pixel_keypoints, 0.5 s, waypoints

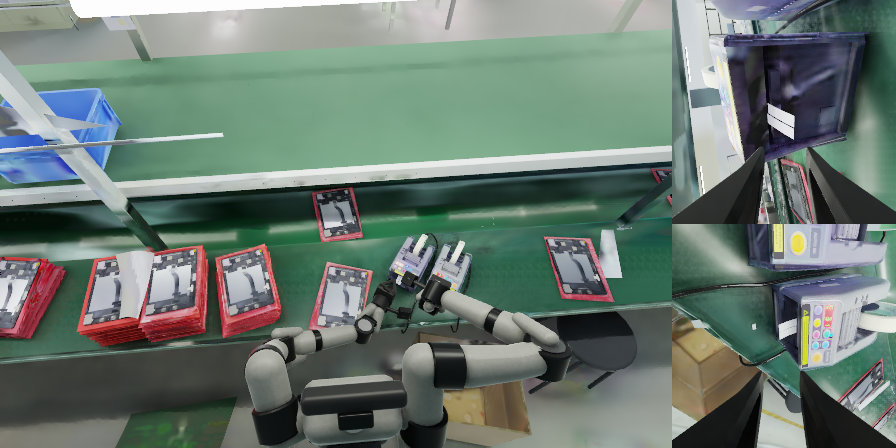R 332 228 1174, 27 16 95, 46 -89 2, 27. L 207 225 1299, 51 -51 69, -16 73 66, 31. Camera 1303, -2 -56 -83

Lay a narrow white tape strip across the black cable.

R598603500595613499603590500 L545618506557589498558584513
